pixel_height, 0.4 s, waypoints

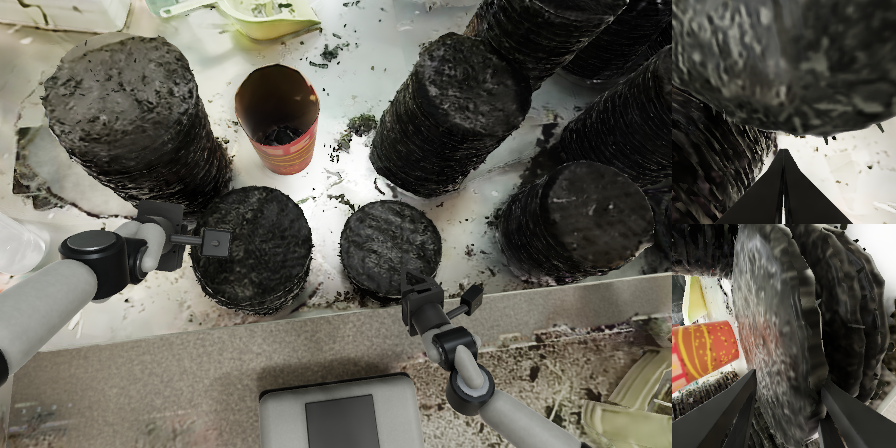R 181 795 149, -24 57 78, 17 82 -55, 39. L -230 698 203, 3 96 29, -10 30 -95, 0. Camera 858, 5 95 31, 100 -6 0

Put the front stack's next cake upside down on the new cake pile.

R415300085506484487501 L189235160501499500501
